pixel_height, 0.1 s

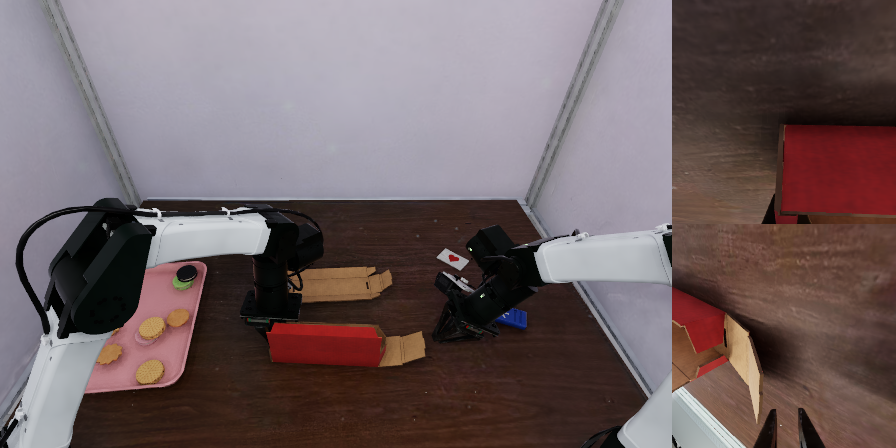R 195 616 411, -59 80 -4, 80 59 11, 13. L -118 628 413, -4 98 -21, 100 3 -5, 8. Camera 665, 0 64 77, 100 0 0

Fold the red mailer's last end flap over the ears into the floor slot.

R441346033485514502499 L275339033501500499492
